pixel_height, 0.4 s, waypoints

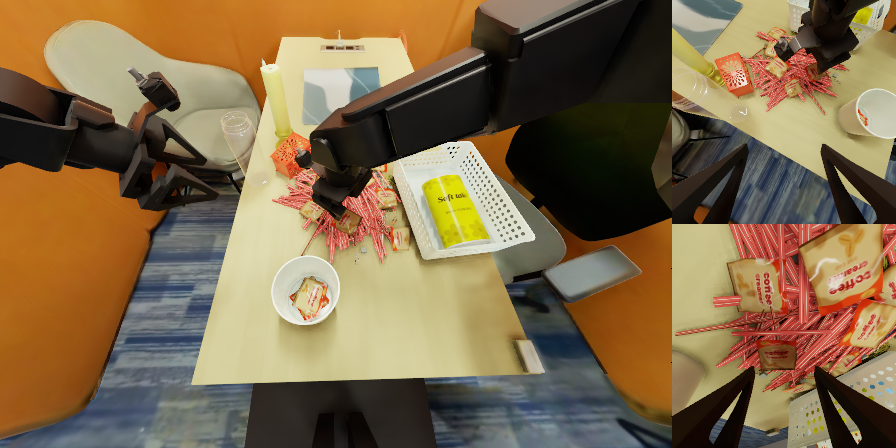R 26 375 270, 13 99 -1, 58 -7 81, 66. L -207 257 238, 54 79 30, 49 -1 -87, 82. Base. Camera 443, 1 86 51, 100 -1 0

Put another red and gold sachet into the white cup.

R348211055503500497501 L204176187500500500499 B500500500
